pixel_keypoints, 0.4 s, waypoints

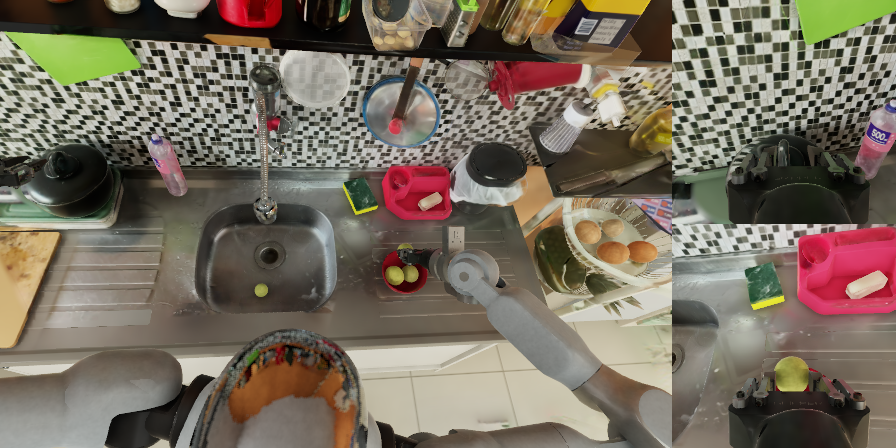R 189 74 1040, -28 -8 96, 96 2 28, 38. L -680 -145 858, 5 -47 88, 99 16 3, 40. Camera 1113, 11 -49 -87

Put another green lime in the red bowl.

R586562532562552534568552524 L155433500212407500188401500
